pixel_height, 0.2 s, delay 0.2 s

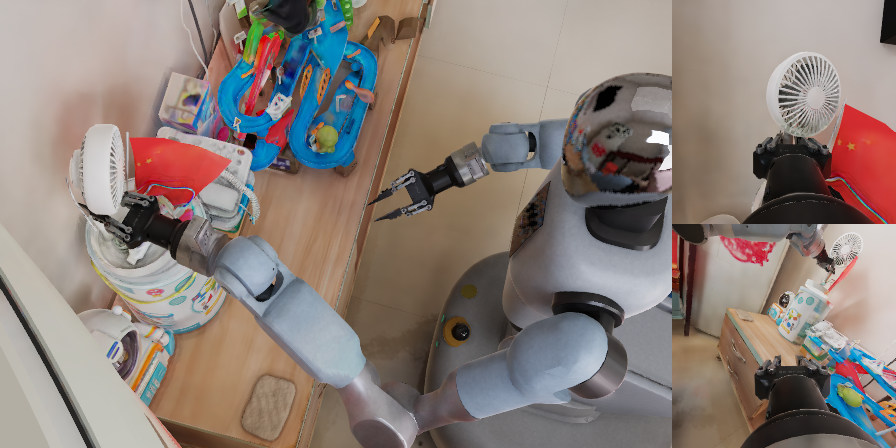R 81 1557 751, -88 34 -33, -46 -48 75, 34. L -409 1232 617, -91 2 42, 42 0 91, 26. Camera 1959, 0 91 42, 100 0 0

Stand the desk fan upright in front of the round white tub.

R377214398500499499501 L086197737501500502474
